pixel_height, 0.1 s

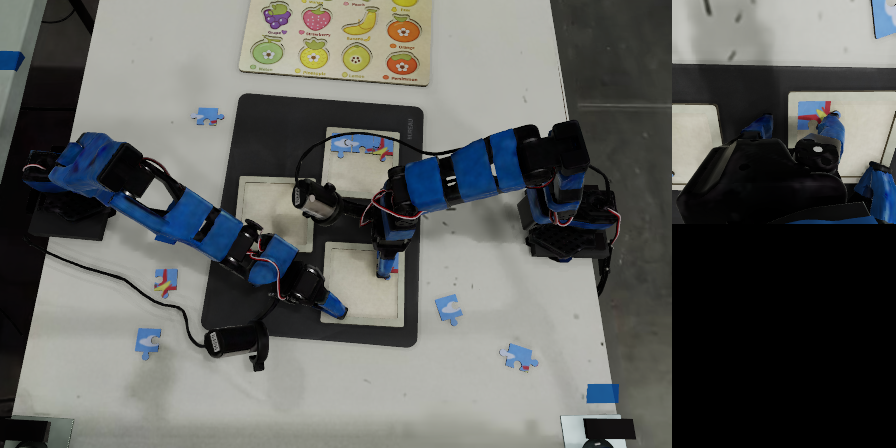R 78 665 212, -2 100 0, -6 0 -100, 52. L 18 653 113, 77 50 -39, -45 87 22, 2. Camera 681, 2 94 33, 100 -2 0

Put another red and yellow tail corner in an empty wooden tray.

R384240016500500500499 L340310019500500500499
